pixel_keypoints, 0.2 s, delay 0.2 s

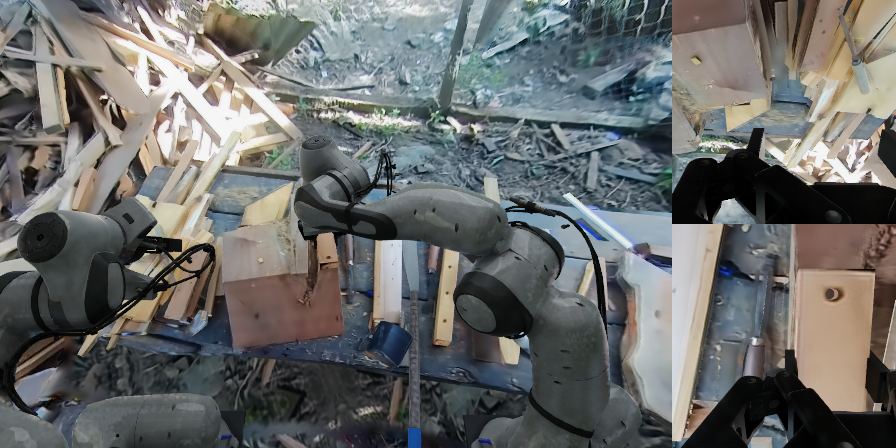R -29 54 1129, 4 69 73, -99 13 -7, 53. L -396 48 883, 1 9 100, -100 -3 1, 89. Camera 1159, -1 -55 -83

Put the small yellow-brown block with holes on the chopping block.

R486483500495527499484529501
